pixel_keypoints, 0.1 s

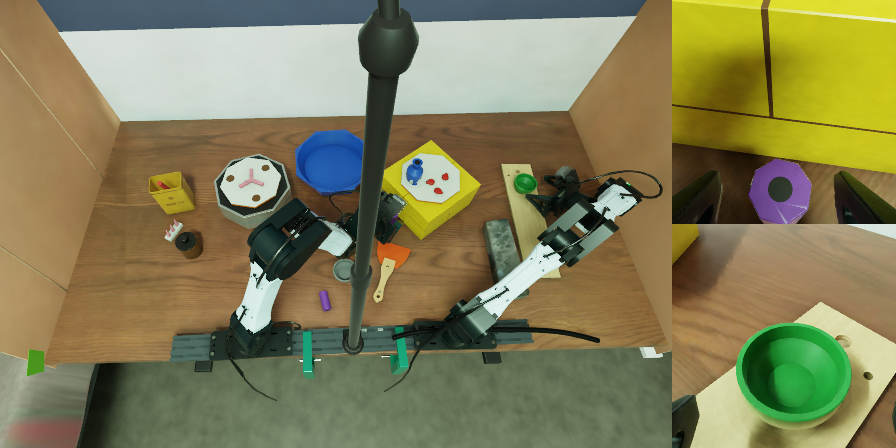R 599 -104 1115, -61 -39 70, 74 -59 32, 91. L 161 -19 1081, 61 -25 75, 69 64 -34, 55. Camera 992, 0 -47 -88

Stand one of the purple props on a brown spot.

R745468500690464499713431501 L534505502567502500546476503
